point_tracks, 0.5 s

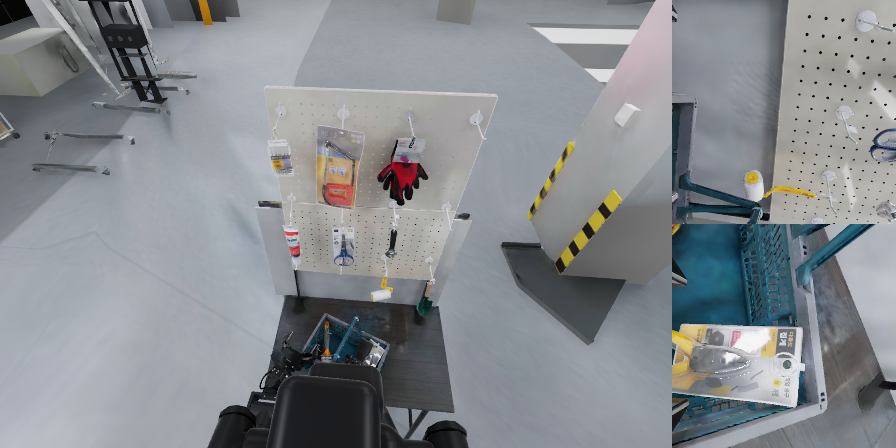R 94 549 1257, 25 19 95, 85 43 -31, 80. L -112 440 1258, 50 -63 59, 86 27 -44, 107. Camera 1406, 0 -70 -71
0: (353.9, 372.5, 1.143)
1: (349.0, 357.6, 1.273)
2: (371.4, 372.1, 1.241)
10: (289.1, 364.2, 1.187)
11: (320.8, 343.9, 1.230)
12: (294.2, 330.0, 1.285)

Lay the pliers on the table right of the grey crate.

0: (358.5, 364.8, 1.187)
1: (354.5, 356.5, 1.314)
2: (374.8, 372.6, 1.272)
